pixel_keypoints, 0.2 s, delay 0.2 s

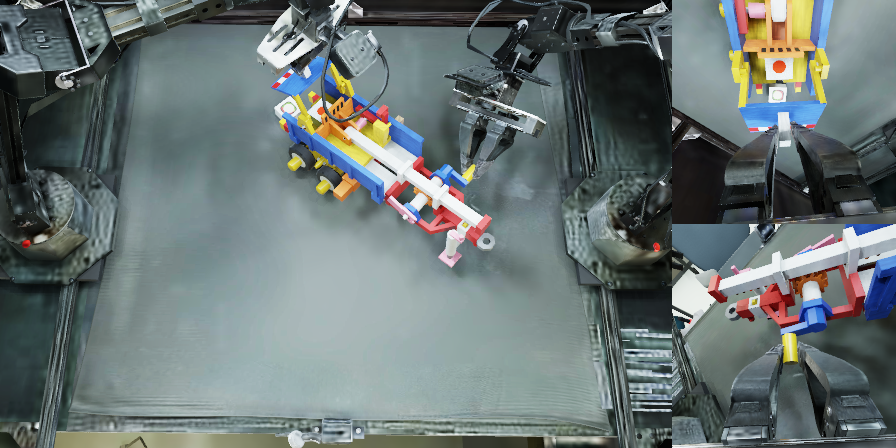R 211 -85 983, -39 91 16, -68 -40 61, 12. L -52 -239 946, -4 35 94, -65 70 -29, 11. Camera 993, 0 -35 -93

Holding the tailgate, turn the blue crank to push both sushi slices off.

R666313506640424507627415503 L471189495463272497474257495
